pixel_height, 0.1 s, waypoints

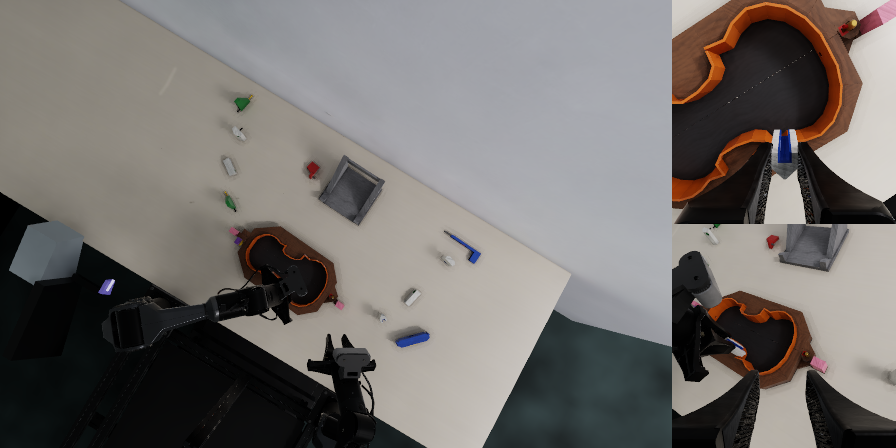R -4 1068 -198, -18 72 67, 95 31 -8, 34. L -149 1198 -88, 20 98 2, 41 -6 -91, 20. Camera 1314, -1 100 8, 100 1 0

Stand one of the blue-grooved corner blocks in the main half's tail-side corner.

R338341244500500497501 L284291105505507504480
